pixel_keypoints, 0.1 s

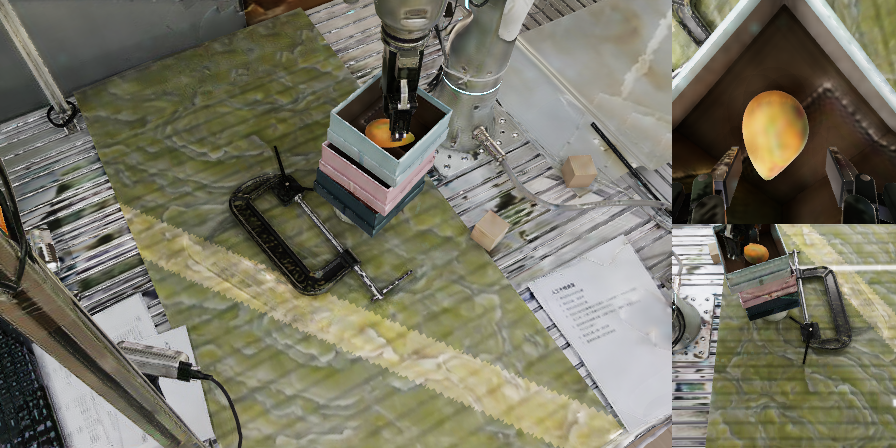R 98 -172 964, 0 49 87, -6 -87 49, 61. Camera 1007, 1 -50 -87

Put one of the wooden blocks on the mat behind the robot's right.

R567240445561352450556298450
